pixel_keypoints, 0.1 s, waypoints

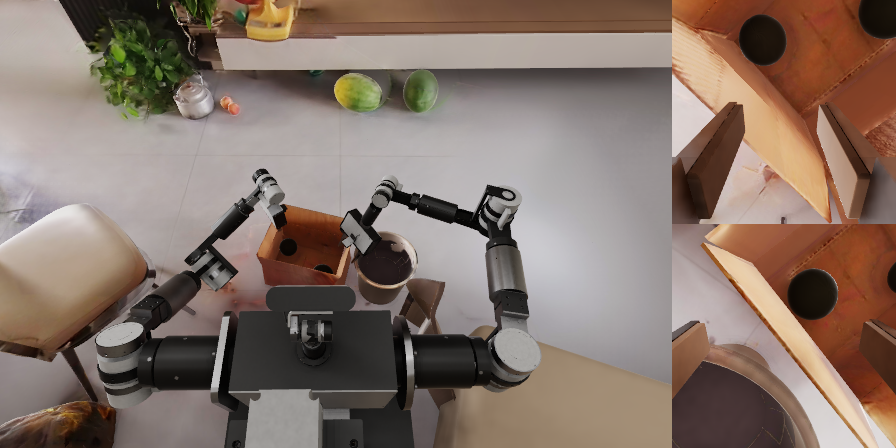R 42 103 1348, -33 61 71, -59 -73 35, 73. L -230 4 1420, 3 53 85, 55 70 -46, 36. Camera 1491, 1 -55 -84

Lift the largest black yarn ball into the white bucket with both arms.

R510504535500553509499524541 L436480513444518503447497512
